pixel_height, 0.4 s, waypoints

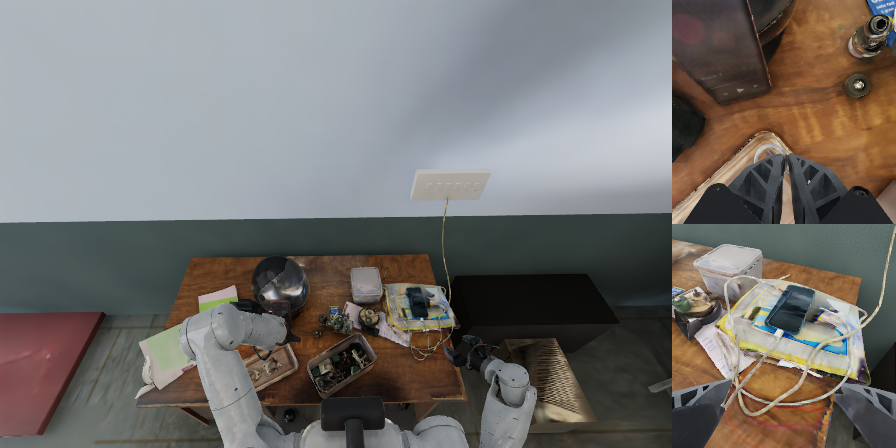R 435 1121 433, -32 60 74, 92 0 39, 79. L -198 1193 486, 8 95 31, 97 0 -25, 2. Camera 1301, 0 74 68, 100 0 0

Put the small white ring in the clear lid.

L285351085499533501498
